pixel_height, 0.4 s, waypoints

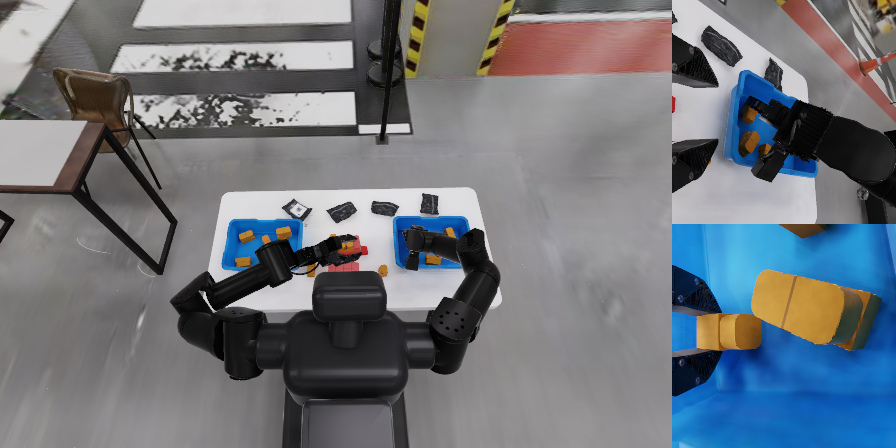R 302 1403 795, 11 82 57, -98 1 18, 30. L 47 1176 614, 75 51 42, 31 29 -91, 46. Camera 1437, -2 86 52, 100 2 0

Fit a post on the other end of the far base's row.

R413230074497502503470 L356247259500500500501
